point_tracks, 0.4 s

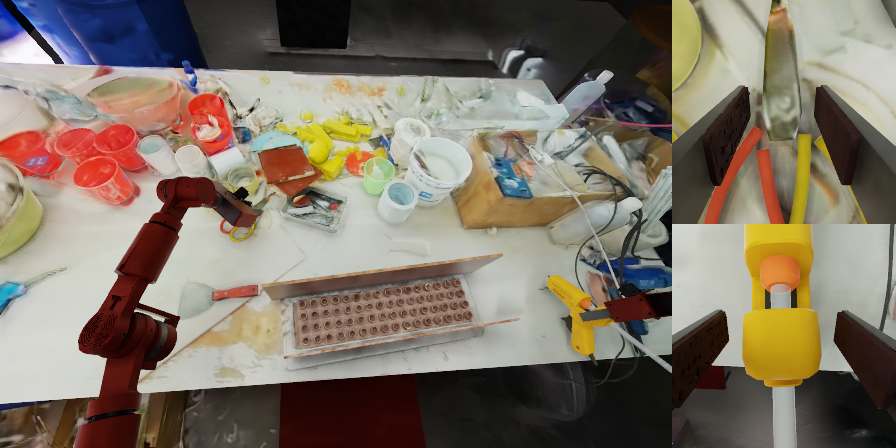R 656 226 641, -6 46 88, 99 -7 11, 65. L -261 -49 815, 25 6 97, 77 59 -23, 39. Camera 739, 7 -45 -89
0: (655.4, 306.3, 0.535)
1: (584.4, 316.9, 0.637)
2: (614.7, 313.2, 0.646)
10: (228.6, 203.5, 0.699)
11: (259.9, 214.0, 0.808)
12: (246.8, 203.2, 0.822)

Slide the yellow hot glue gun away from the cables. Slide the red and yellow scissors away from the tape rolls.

0: (655.4, 306.4, 0.535)
1: (592.0, 316.1, 0.639)
2: (607.2, 314.1, 0.644)
10: (229.0, 203.6, 0.700)
11: (255.7, 210.2, 0.814)
12: (251.2, 206.6, 0.818)
